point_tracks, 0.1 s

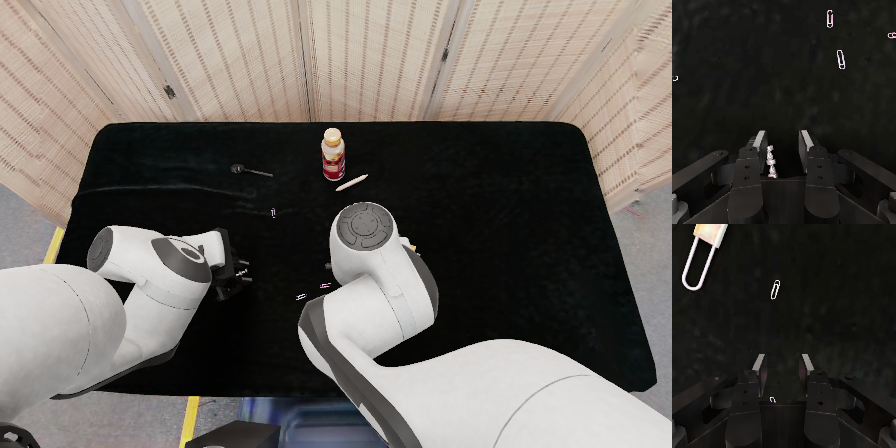R 39 126 738, 2 38 93, 11 92 -38, 30. L -212 109 819, 41 22 89, 25 90 -34, 30. Camera 857, -2 -38 -92
0: (357.6, 270.5, 0.627)
1: (353.6, 274.0, 0.748)
2: (357.0, 298.1, 0.729)
10: (203.6, 266.1, 0.713)
11: (244.3, 282.8, 0.811)
12: (240.6, 261.9, 0.828)

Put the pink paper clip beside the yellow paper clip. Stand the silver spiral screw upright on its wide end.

0: (336.7, 266.8, 0.670)
1: (335.9, 270.5, 0.790)
2: (339.1, 293.2, 0.771)
10: (183.8, 270.2, 0.718)
11: (230.7, 284.1, 0.812)
12: (226.6, 263.4, 0.829)
